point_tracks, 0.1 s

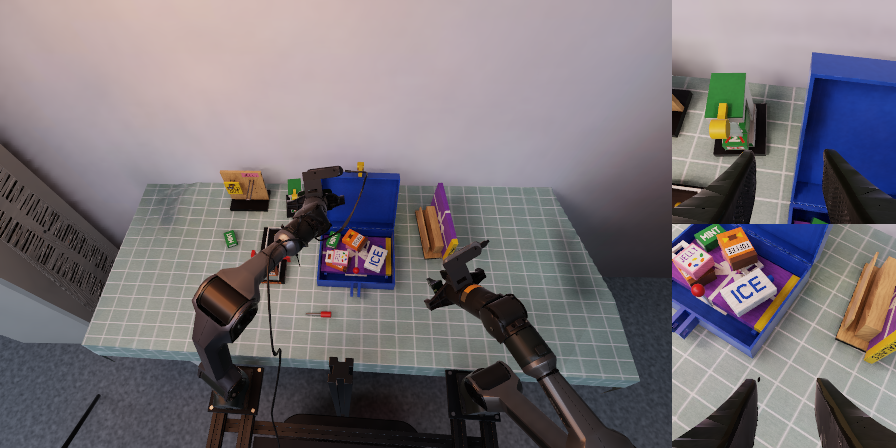R 237 128 881, -27 -14 95, 87 -46 17, 29. L -53 -76 1019, -3 -30 95, 100 -9 0, 34. Camera 1053, -2 -50 -86
0: (469.1, 295.7, 0.766)
1: (429.2, 284.2, 0.876)
2: (446.7, 273.8, 0.885)
10: (315.1, 206.9, 0.905)
11: (326.0, 194.6, 1.020)
12: (306.2, 196.4, 1.019)

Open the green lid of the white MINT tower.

0: (469.1, 295.6, 0.766)
1: (429.1, 284.3, 0.876)
2: (446.8, 273.7, 0.885)
10: (303.6, 208.3, 0.923)
11: (315.4, 196.5, 1.039)
12: (295.6, 198.2, 1.038)
